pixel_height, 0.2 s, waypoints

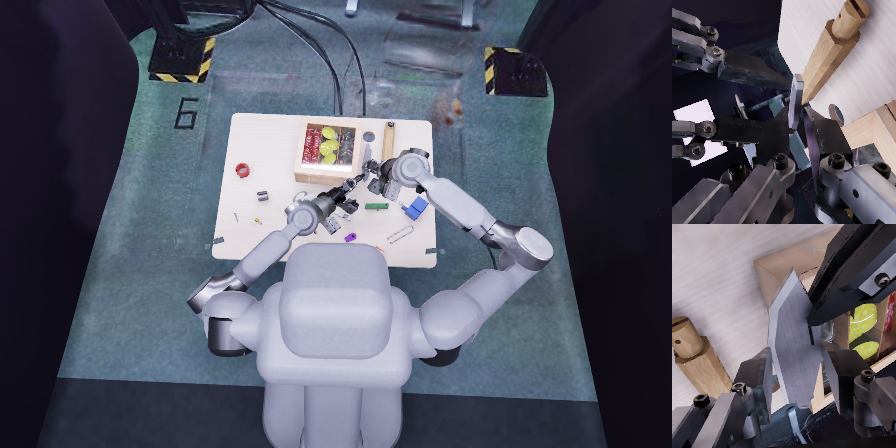R 113 1226 588, -33 84 42, -88 -44 18, 35. L 92 1223 559, 64 39 66, -45 89 -9, 12. Camera 1374, 0 95 30, 100 0 0

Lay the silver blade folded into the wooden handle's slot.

R368169148500500500465 L362176151500500500488
